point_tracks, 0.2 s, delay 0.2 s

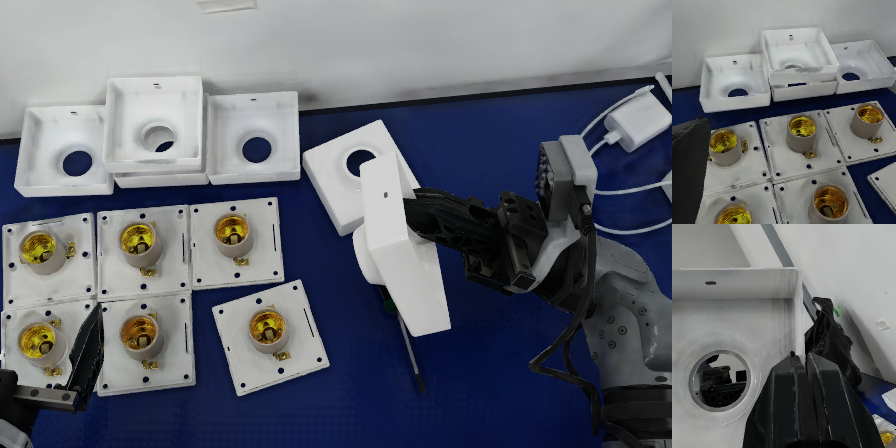R 50 -13 566, -89 -34 -32, -3 -65 76, 2. L -208 60 575, 13 -75 65, 99 11 -7, 80. Camera 727, 0 -38 -92
0: (550.5, 260.8, 0.605)
1: (411.0, 214.6, 0.558)
2: (407.8, 194.3, 0.574)
10: (-37.3, 474.3, 0.497)
11: (105.2, 318.6, 0.571)
12: (-34.0, 302.0, 0.578)

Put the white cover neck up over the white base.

0: (550.3, 261.7, 0.605)
1: (412.5, 212.9, 0.558)
2: (409.2, 194.7, 0.573)
10: (-37.5, 474.4, 0.497)
11: (104.9, 318.6, 0.571)
12: (-34.3, 302.0, 0.578)
